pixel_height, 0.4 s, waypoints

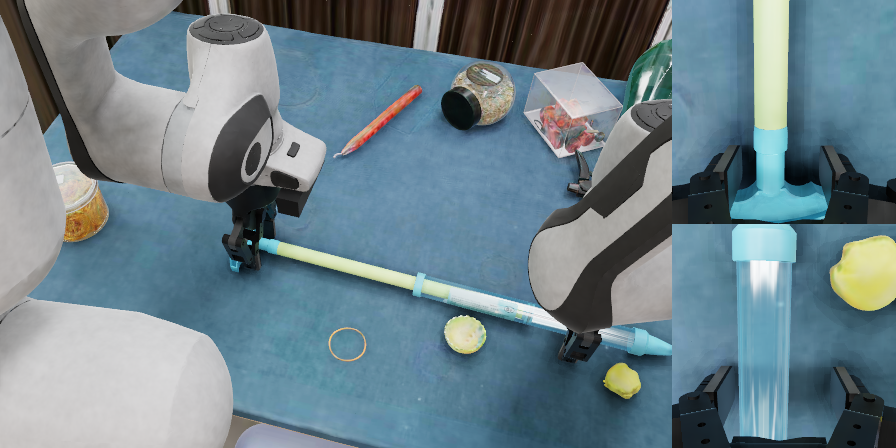R 278 703 417, 0 100 -2, -29 -2 -96, 55. L -102 701 546, 0 100 0, -30 0 -95, 45. Camera 722, 0 77 64, 100 0 0

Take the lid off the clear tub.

R572323023501501500499 L263242025500501500500
